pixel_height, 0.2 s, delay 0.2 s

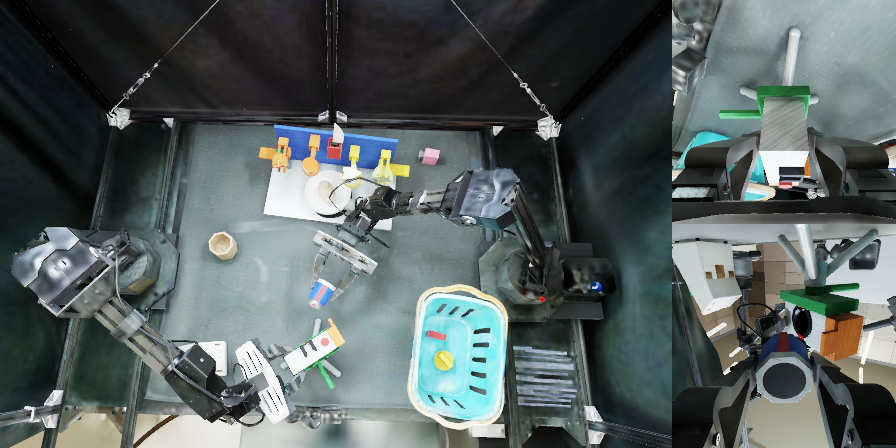R -22 922 139, -50 -2 -87, 87 0 -50, 42. L -79 910 -11, 44 85 27, -53 0 85, 40. Camera 1043, 1 95 30, 100 -1 0

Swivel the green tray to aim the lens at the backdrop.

R324290122500500500458 L294356123499537501460
